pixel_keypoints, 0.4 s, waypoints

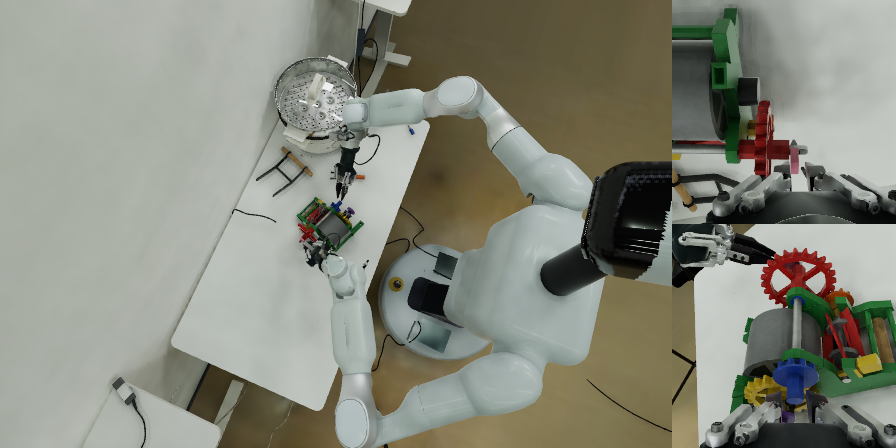R 16 -98 1284, -18 90 40, -61 -42 67, 23. L -106 68 1225, -47 -28 83, -70 69 -16, 14. Camera 1336, 0 -23 -97

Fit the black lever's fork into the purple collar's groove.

R533404490521445521518437512 L486547492467532493472525491
